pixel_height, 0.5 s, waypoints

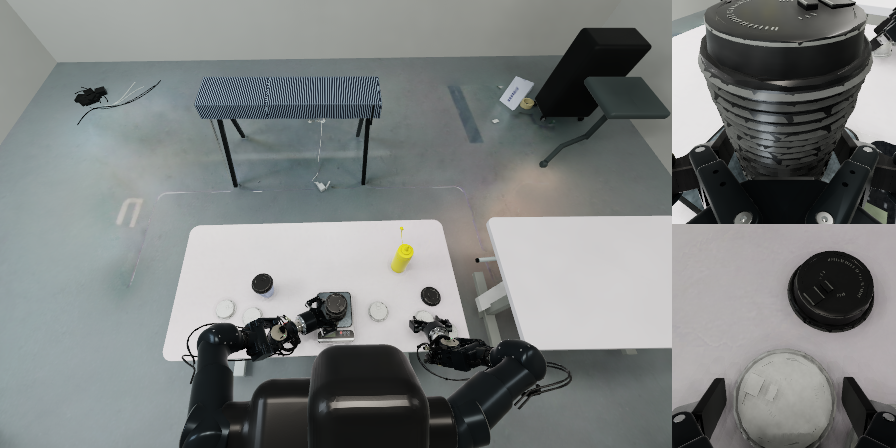R 365 1231 269, -1 82 57, 100 -1 2, 86. L 9 1186 292, 78 43 46, 51 0 -86, 84. Camera 1252, 1 87 49, 100 -1 0

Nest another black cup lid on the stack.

R431306054500481500501 L336309066500500500494
